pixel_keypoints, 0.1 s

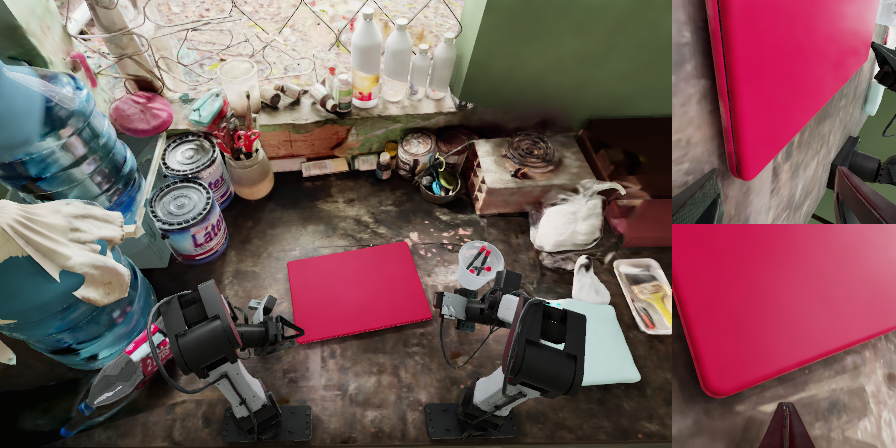R 276 219 1001, -61 6 79, 17 -97 20, 0. L -106 286 952, 86 17 48, 48 -59 -65, 59. Camera 984, -3 -57 -82

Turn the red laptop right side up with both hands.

R640638503599636502600626503 L411660493465651493450670499
